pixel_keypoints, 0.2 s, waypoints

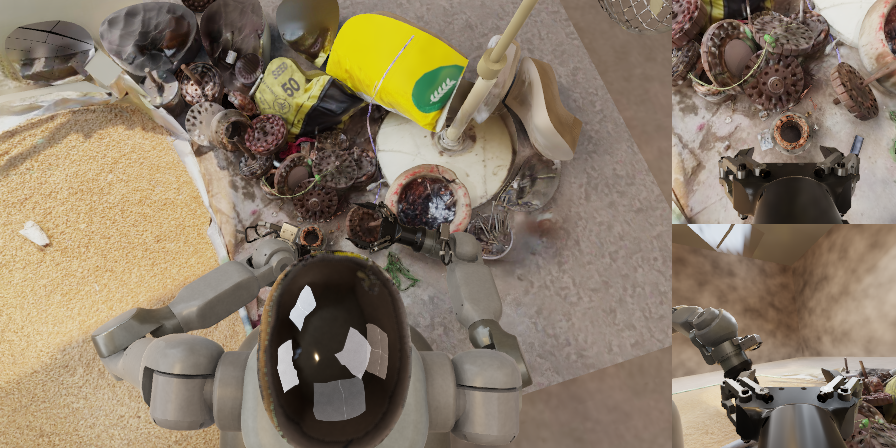R 38 -8 1337, -96 -26 -9, 20 -90 40, 97. L -96 54 1494, 15 -10 98, 94 34 -11, 97. Camera 1552, 0 -31 -95

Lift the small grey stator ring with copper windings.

R554510505505528501512465500 L461538504489541504451520504
